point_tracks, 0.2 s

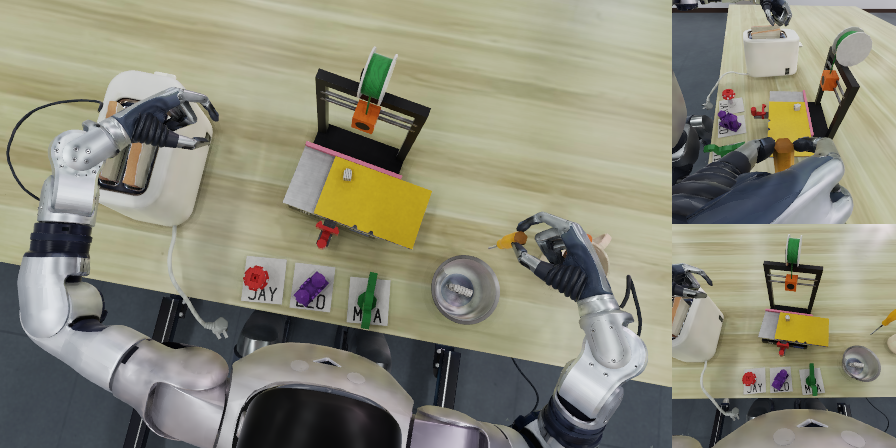R 232 17 550, -84 -29 47, 38 -92 12, 15, tips -5 81 132, -3 110 131, -11 81 86, -26 81 86, -39 85 77. L -178 -131 602, 84 32 45, 27 -95 17, 29, tips 2 76 134, 1 119 134, 12 82 88, 27 82 88, 40 86 80. Camera 819, 2 -17 -98
0: (626.2, 268.9, 0.494)
1: (513.4, 249.8, 0.548)
2: (522.5, 224.5, 0.552)
3: (-0.005, 0.081, 0.132)
4: (-0.003, 0.110, 0.131)
5: (-0.011, 0.081, 0.086)
6: (-0.026, 0.081, 0.086)
7: (-0.039, 0.085, 0.077)
10: (116.6, 90.7, 0.548)
11: (213.7, 114.0, 0.606)
12: (202.4, 146.1, 0.598)
13: (0.002, 0.076, 0.134)
14: (0.001, 0.119, 0.134)
15: (0.012, 0.082, 0.088)
16: (0.027, 0.082, 0.088)
17: (0.040, 0.086, 0.080)

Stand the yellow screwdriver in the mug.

0: (663.4, 290.5, 0.485)
1: (550.6, 252.0, 0.544)
2: (557.9, 238.5, 0.546)
10: (116.3, 91.4, 0.549)
11: (213.7, 113.4, 0.607)
12: (201.5, 148.0, 0.598)
